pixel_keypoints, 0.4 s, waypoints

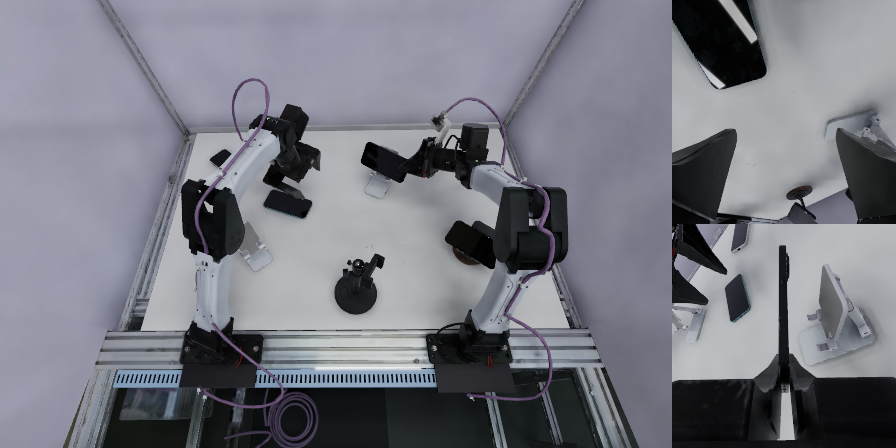R 190 -165 899, -83 -26 49, 56 -31 77, 7. L -83 -125 919, 7 25 96, 47 -86 19, 90. Camera 847, -2 -50 -87

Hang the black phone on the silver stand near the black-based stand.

R609418530565413522567410515 L444412549464428543447475517
